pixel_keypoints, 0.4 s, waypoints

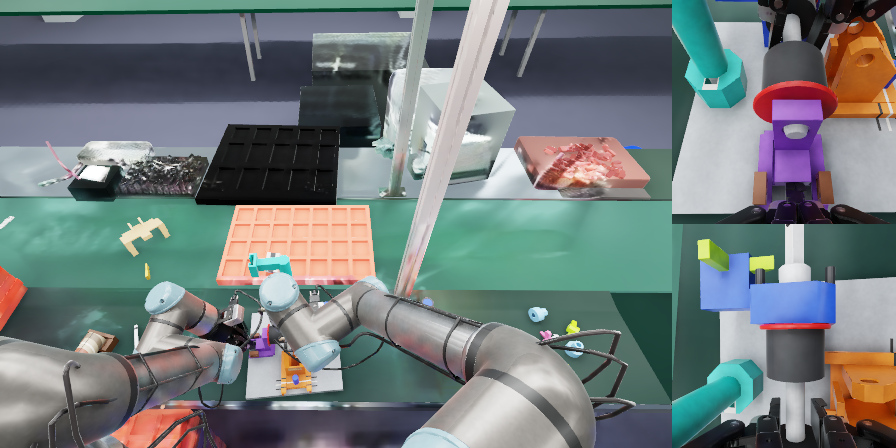R -118 288 954, -3 52 85, 9 85 -52, 28. L -234 335 990, 47 57 67, 9 73 -68, 1. Camera 974, 0 -68 -73

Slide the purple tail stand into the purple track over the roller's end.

R451637477455647478455669482 L380652487410681491410674486
